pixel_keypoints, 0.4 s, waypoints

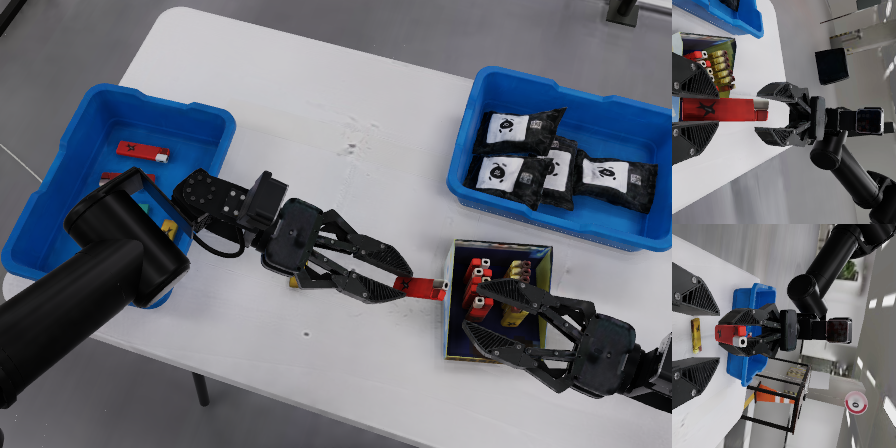R 160 94 729, -90 -35 27, 41 -88 23, 42. L 70 67 763, 91 39 13, -34 90 -26, 23. Camera 874, 0 -44 -90

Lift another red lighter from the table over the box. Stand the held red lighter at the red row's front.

R725668514609649508630568508 L486526510574607505585570499
